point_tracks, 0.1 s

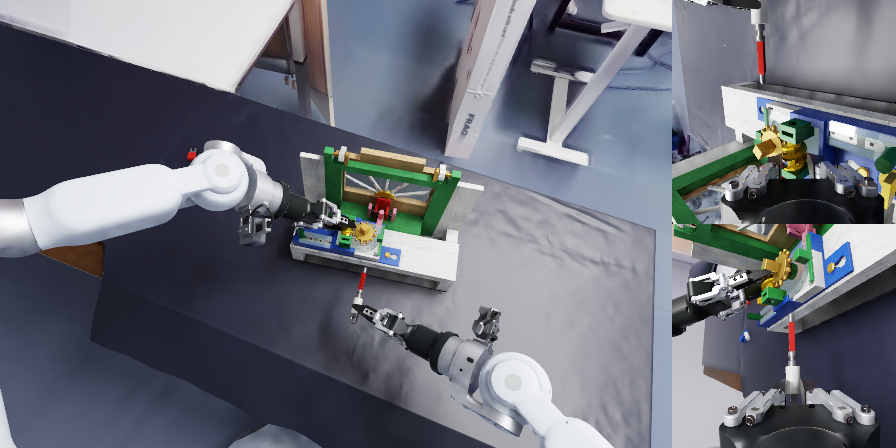R 42 158 780, -71 -25 66, 48 51 71, 16. L 22 6 853, 71 26 65, -70 18 69, 28. Camera 898, 0 -44 -90
0: (412.2, 336.0, 0.701)
1: (354.3, 305.2, 0.767)
2: (362.8, 312.2, 0.793)
10: (302.0, 210.4, 0.775)
11: (338.6, 229.0, 0.870)
12: (355.6, 225.0, 0.837)

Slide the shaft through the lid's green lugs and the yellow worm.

0: (394.2, 320.2, 0.718)
1: (338.4, 292.4, 0.782)
2: (342.9, 296.1, 0.797)
10: (302.0, 210.3, 0.775)
11: (340.9, 228.3, 0.865)
12: (353.1, 225.5, 0.841)
